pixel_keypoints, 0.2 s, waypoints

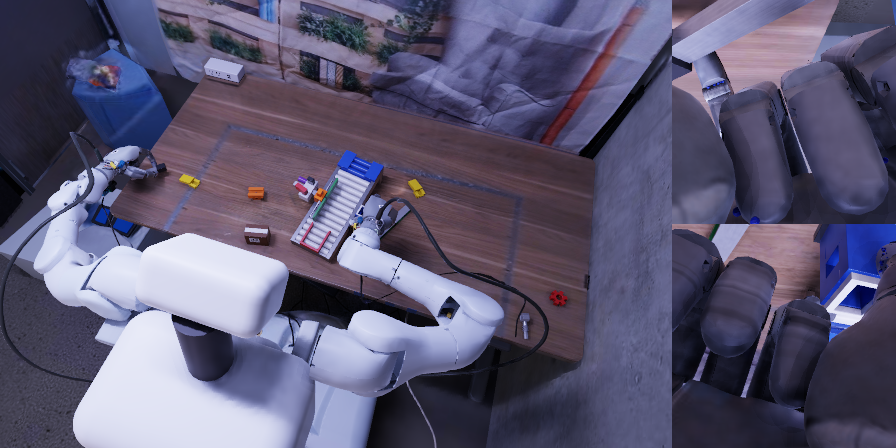R 88 -28 1317, -12 21 97, -76 61 -22, 45, tips -54 -136 241, -50 -191 241, -19 -136 143, 4 -133 146, 21 -137 140. L -592 -179 1488, 29 38 88, -33 -82 47, 14, tips -77 154 214, -77 178 215, -35 142 113, -14 142 110, 7 145 107. Camera 1221, 0 -51 -86

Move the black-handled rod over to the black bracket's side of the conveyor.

R538470500539475501521497499t500500500i500501500m500500500 L295390497320415495321422500m500500500
